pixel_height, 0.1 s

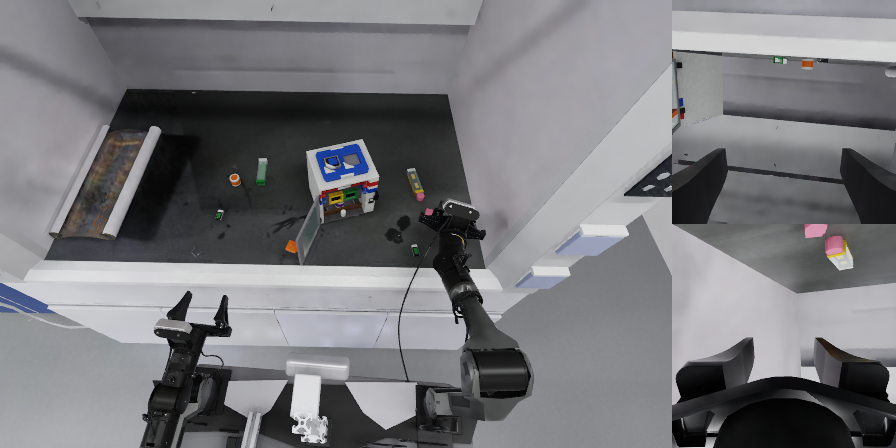R 313 805 523, 25 33 91, -95 -7 29, 54. L -303 850 291, 13 7 99, -99 7 13, 86. Camera 940, 1 86 51, 100 -1 0

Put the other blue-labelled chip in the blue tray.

R454218095489506499501 L206299090500500500500
